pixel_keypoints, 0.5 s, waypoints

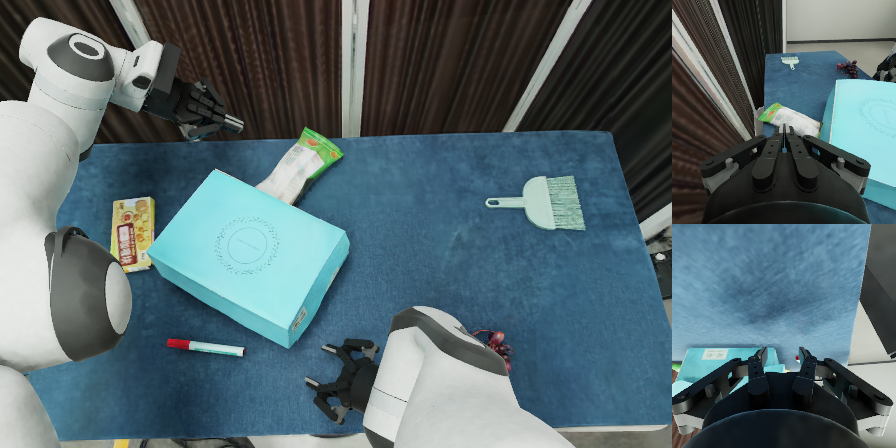R -23 245 822, -66 -6 75, -47 81 -35, 50. L -192 -185 887, 82 28 51, -8 92 -38, 1. Camera 893, -2 -39 -92

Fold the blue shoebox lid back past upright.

R537745502497680503476740502 L333310504397355502398345500
